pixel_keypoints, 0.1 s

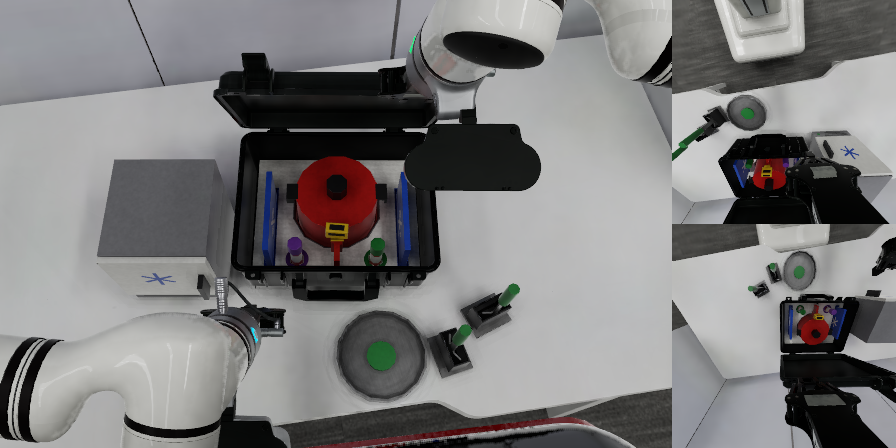R 85 -139 618, 0 -7 100, -100 0 0, 22. L -98 103 679, 0 -1 100, -100 1 0, 0. Camera 827, 0 -42 -91

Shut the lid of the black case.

R602329499592349499573349499 L398664500
